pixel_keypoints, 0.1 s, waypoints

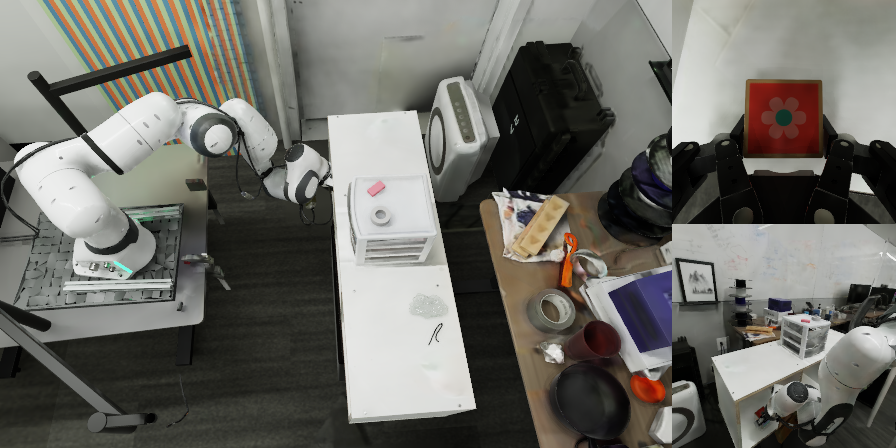R 44 -113 1586, 49 31 82, 22 86 -46, 58. Camera 1403, -1 -45 -89

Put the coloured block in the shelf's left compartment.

R499436507511437510517473503
